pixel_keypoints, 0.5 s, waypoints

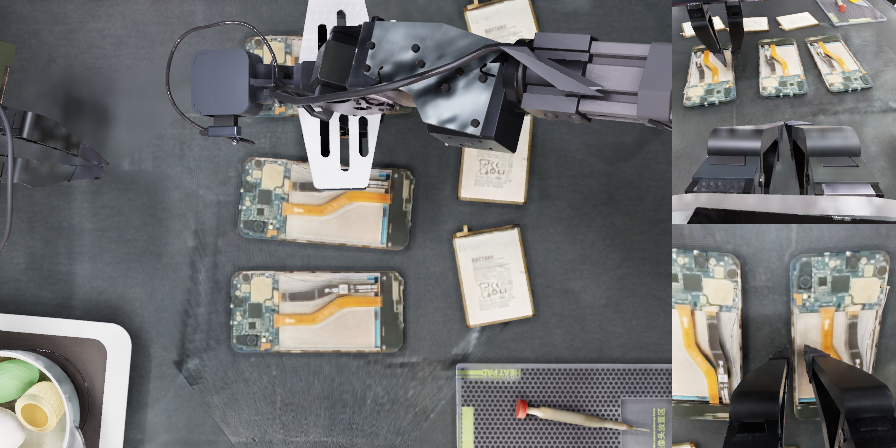R -9 -100 844, -18 3 98, -2 -100 2, 9. L -198 -49 787, 86 17 47, -19 98 -2, 0. Camera 865, -2 -2 -100

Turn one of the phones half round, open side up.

R518299511493354510493313510 L120362500256428500260392500
